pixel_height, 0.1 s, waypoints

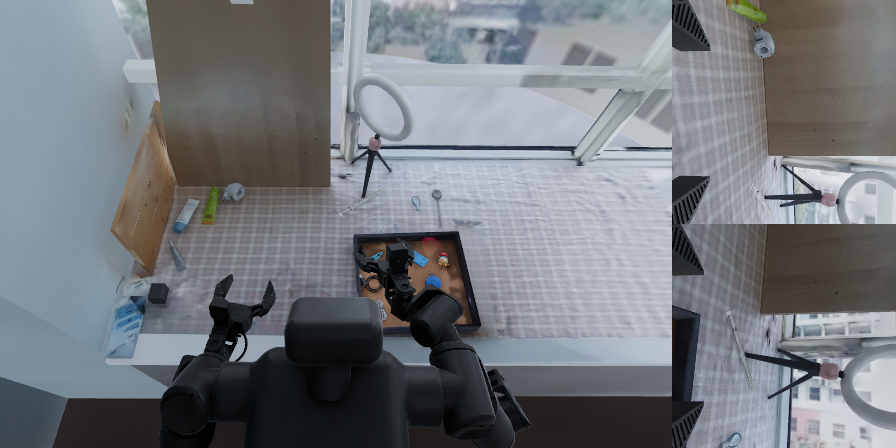R 142 1055 606, -20 41 89, 98 4 21, 108. L -221 1078 500, 17 26 95, 98 -1 -17, 108. Camera 1215, 1 85 53, 100 -2 0

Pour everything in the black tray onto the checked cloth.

R369251135499499500500
